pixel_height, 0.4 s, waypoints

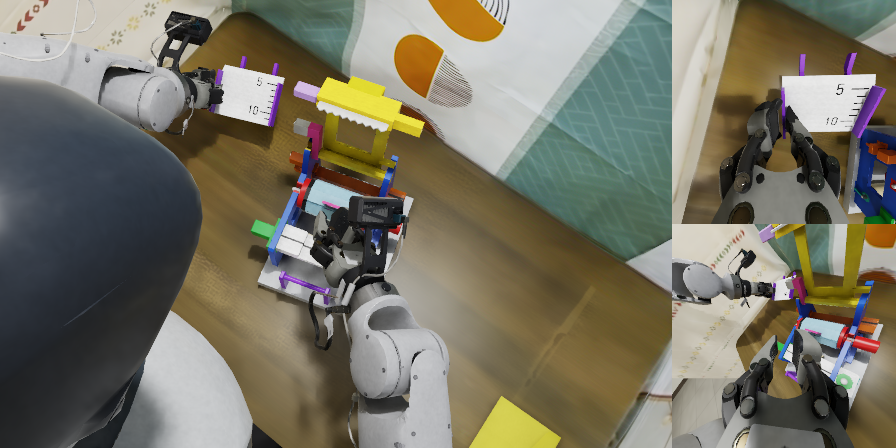R -11 878 321, -36 33 87, 85 51 16, 20. L -211 1009 609, 29 79 54, 94 -12 -32, 4. Camera 1105, 0 94 33, 100 0 0

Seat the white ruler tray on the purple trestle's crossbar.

R293196230501499501500 L215116146495502472496
